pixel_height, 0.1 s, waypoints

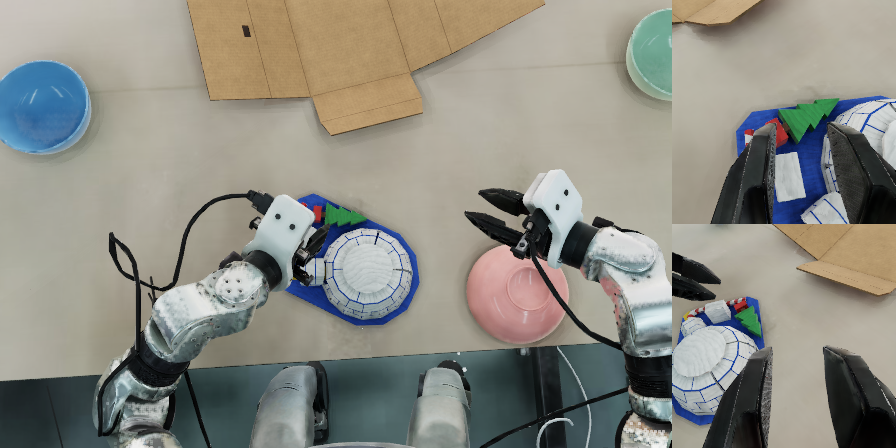R 168 692 177, -77 41 48, 58 17 80, 28. L -26 752 173, 51 57 64, 81 -7 -58, 29. Camera 826, 0 98 22, 100 0 0

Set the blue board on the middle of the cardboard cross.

R480208134500500501501 L305235071497489505499
